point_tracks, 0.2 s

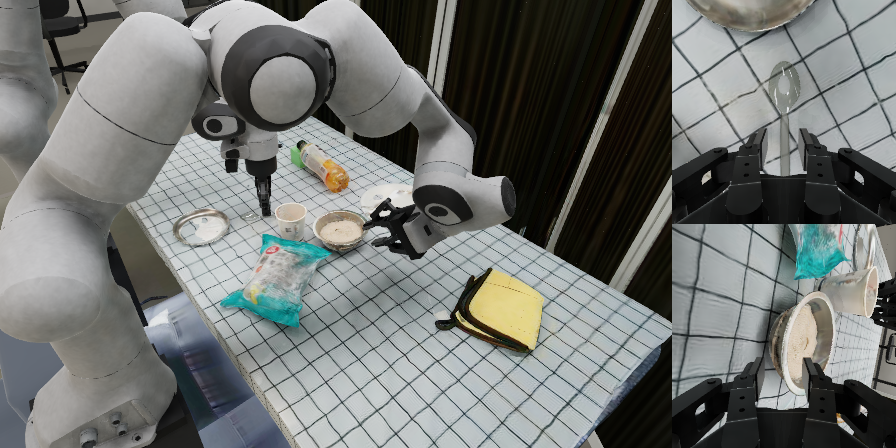R 87 22 987, -63 21 75, -50 -85 -19, 34. L -179 -47 1116, -1 79 62, -13 -61 78, 29. Camera 696, 0 -78 -62
0: (415.2, 222.5, 0.897)
1: (380.1, 243.6, 0.992)
2: (368.7, 223.5, 0.982)
10: (261.4, 165.0, 1.042)
11: (266.0, 200.3, 1.135)
12: (266.1, 211.4, 1.097)

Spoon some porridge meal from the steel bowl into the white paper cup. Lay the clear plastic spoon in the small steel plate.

0: (413.1, 223.3, 0.901)
1: (378.4, 244.2, 0.996)
2: (367.0, 224.2, 0.985)
10: (261.6, 166.5, 1.045)
11: (266.2, 201.6, 1.138)
12: (266.4, 212.7, 1.100)
